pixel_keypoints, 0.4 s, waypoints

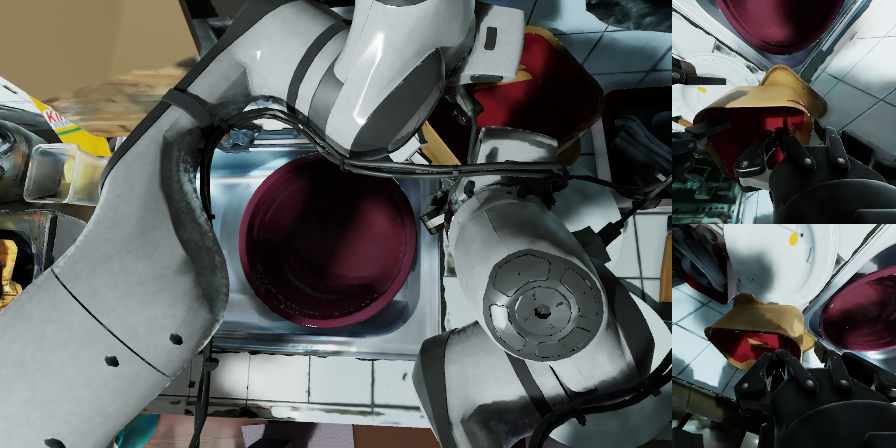R 172 -61 601, 13 -33 93, -81 50 29, 51. L 151 -182 639, 30 -1 95, -56 -81 17, 52. Camera 916, -14 -24 -96

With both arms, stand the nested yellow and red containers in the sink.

R642467532634423539620434514 L599270530604299517613314531
